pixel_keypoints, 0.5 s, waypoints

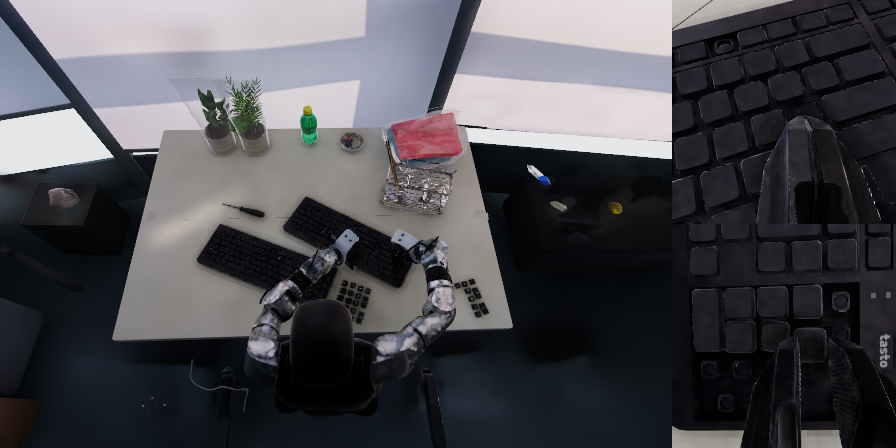R 201 103 1183, -45 19 87, 49 -76 42, 14. L 62 72 1213, 58 -23 78, 69 65 -32, 0. Camera 1129, 1 -46 -89

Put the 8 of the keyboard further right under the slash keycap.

R610563452582564465587558459 L494555510517545514513539514
